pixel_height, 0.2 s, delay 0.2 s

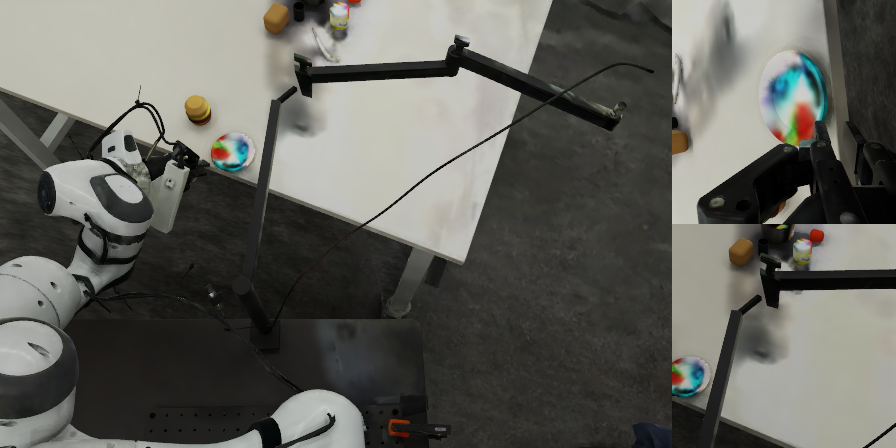R -281 1020 546, 51 70 50, -39 71 -59, 18. Camera 1058, 0 92 38, 100 0 0

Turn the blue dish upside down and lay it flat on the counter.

R207166037512517505501
